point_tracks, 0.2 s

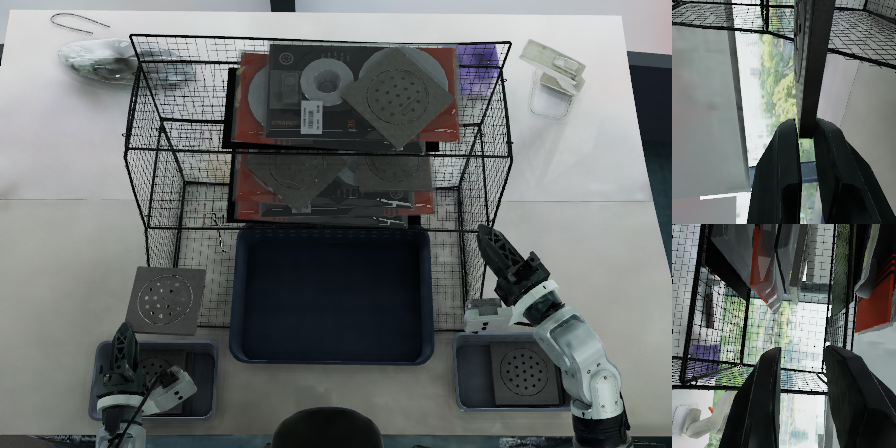R 192 16 912, -53 -75 41, -9 -42 -90, 25. L -287 148 967, -10 -85 52, 3 52 86, 9. Camera 1147, 1 -39 -92
0: (544.2, 310.2, 0.863)
1: (482.4, 243.6, 0.932)
2: (485.9, 229.3, 0.891)
10: (121.5, 419.0, 0.905)
11: (129.5, 336.1, 0.979)
12: (123.6, 328.1, 0.954)

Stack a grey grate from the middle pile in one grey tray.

0: (541.8, 291.4, 0.846)
1: (471.9, 227.0, 0.907)
2: (476.7, 212.5, 0.865)
10: (114.8, 441.8, 0.909)
11: (120.5, 358.7, 0.984)
12: (116.7, 352.9, 0.968)
